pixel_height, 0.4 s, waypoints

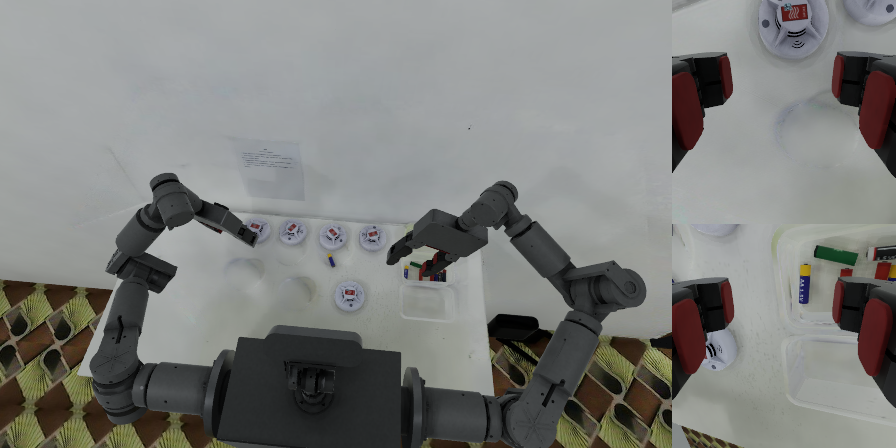R 252 1188 592, -32 94 6, 93 33 -17, 106. L -313 1173 691, 15 95 27, 89 -1 -46, 106. Camera 1271, 1 85 53, 100 -1 0

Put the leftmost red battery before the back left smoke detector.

R417264087496503481499 L236234098500500500500
